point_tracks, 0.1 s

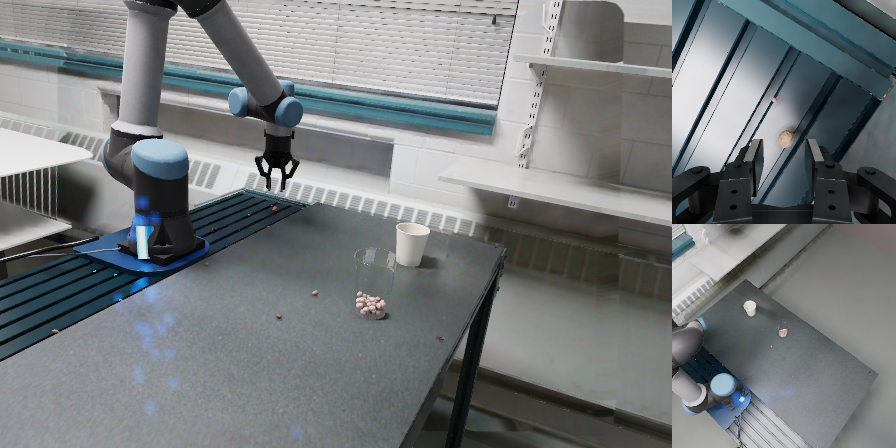R -180 -117 1568, -10 93 36, 99 7 9, 29. Camera 532, 9 -93 -35
0: (278.2, 145.5, 1.526)
1: (267.7, 184.2, 1.566)
2: (284.1, 185.5, 1.571)

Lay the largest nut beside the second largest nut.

0: (278.1, 147.9, 1.530)
1: (267.7, 186.5, 1.570)
2: (284.0, 187.8, 1.574)
